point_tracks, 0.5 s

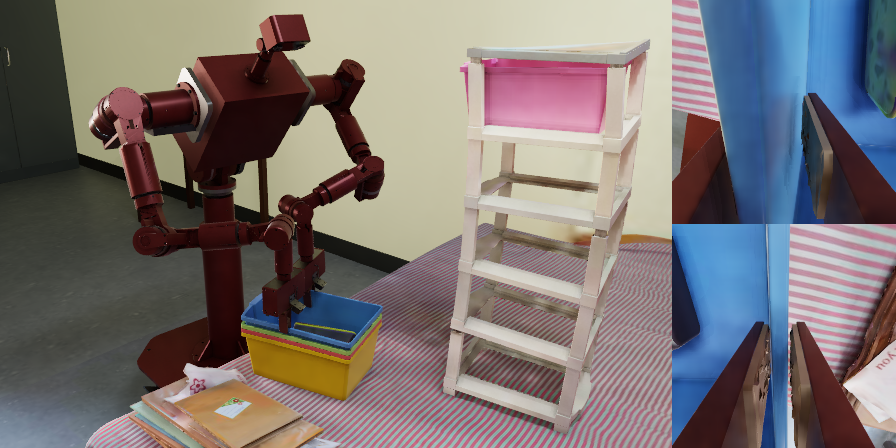R -133 269 1619, -1 94 34, -44 31 -85, 8. L -78 227 1830, 4 90 43, -44 40 -80, 16. Camera 1000, 0 -94 -34
0: (284.3, 285.3, 1.578)
1: (287.9, 324.5, 1.631)
2: (282.5, 329.2, 1.607)
10: (307.1, 265.4, 1.779)
11: (306.8, 304.0, 1.815)
12: (312.6, 297.8, 1.845)

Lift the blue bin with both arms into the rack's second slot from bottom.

0: (285.0, 260.0, 1.551)
1: (288.1, 301.3, 1.600)
2: (284.1, 304.5, 1.583)
10: (310.3, 240.9, 1.762)
11: (309.0, 280.6, 1.793)
12: (312.2, 278.0, 1.810)
